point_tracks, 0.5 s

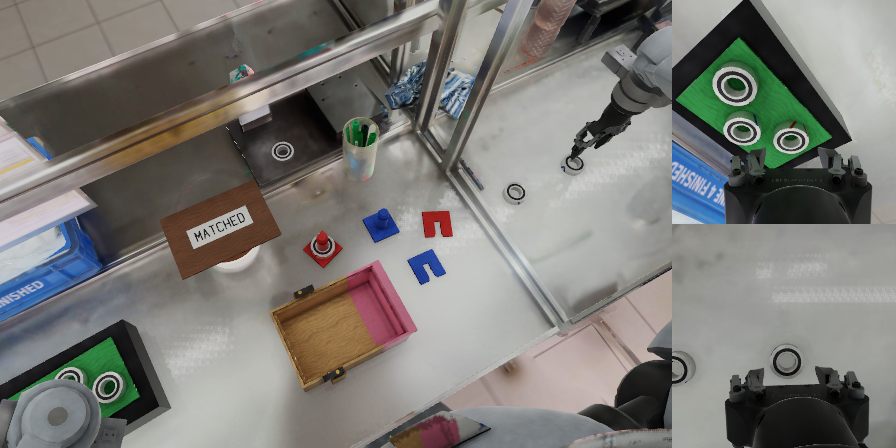R 561 -165 1082, 0 41 91, 91 -39 17, 63. L -466 324 771, -50 31 81, -9 91 -41, 64. Camera 988, 0 -40 -91
0: (612.8, 118.8, 0.973)
1: (569.5, 157.6, 1.075)
2: (599.5, 144.4, 1.090)
10: (46.8, 427.4, 0.674)
11: (37.2, 454.0, 0.754)
12: (54.6, 397.4, 0.788)

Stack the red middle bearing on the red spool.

0: (613.0, 118.9, 0.973)
1: (569.7, 157.9, 1.075)
2: (600.0, 144.6, 1.090)
10: (47.7, 427.0, 0.706)
11: (38.7, 452.6, 0.786)
12: (55.5, 398.3, 0.821)
